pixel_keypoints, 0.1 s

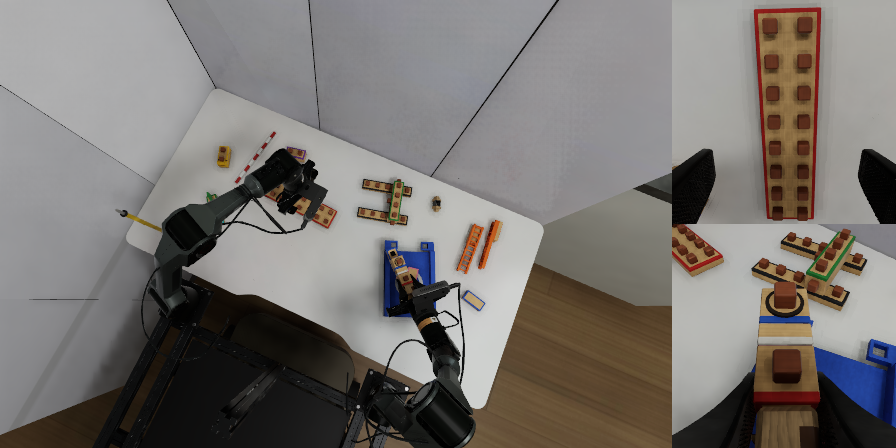R 193 160 1032, -28 -65 70, 94 -33 7, 31. L -100 -84 1070, 7 21 98, -49 86 -15, 89. Camera 1151, 0 -22 -97

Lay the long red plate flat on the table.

R605659494588602497595600494 L460438532454483526474433531
